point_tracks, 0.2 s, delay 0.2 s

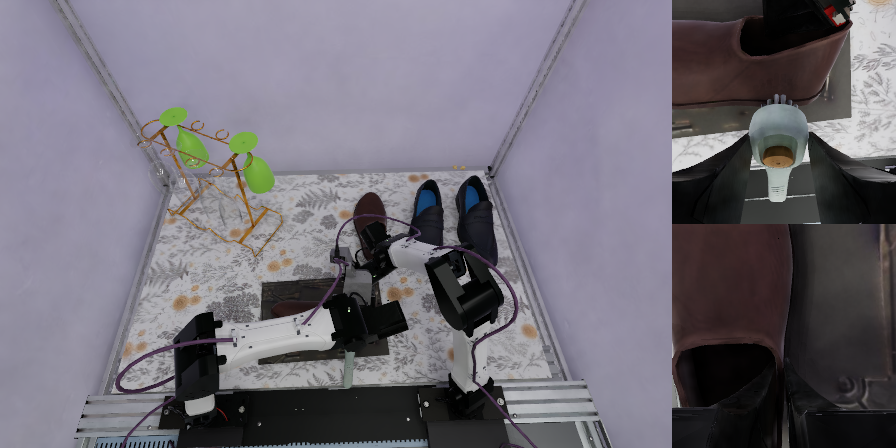R 30 218 978, -74 58 32, 11 -37 92, 5. L 37 242 847, 3 1 100, 100 4 -3, 43. Camera 973, 0 -56 -83
0: (381.8, 280.7, 0.939)
1: (346.8, 306.9, 0.967)
2: (347.5, 301.7, 0.989)
10: (352.5, 343.1, 0.727)
11: (365.0, 327.4, 0.846)
12: (338.4, 326.0, 0.848)

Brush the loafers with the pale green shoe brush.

0: (382.1, 279.9, 0.940)
1: (347.1, 305.0, 0.971)
2: (347.8, 300.7, 0.990)
10: (375.3, 341.9, 0.751)
11: (374.4, 320.7, 0.871)
12: (366.1, 320.9, 0.871)
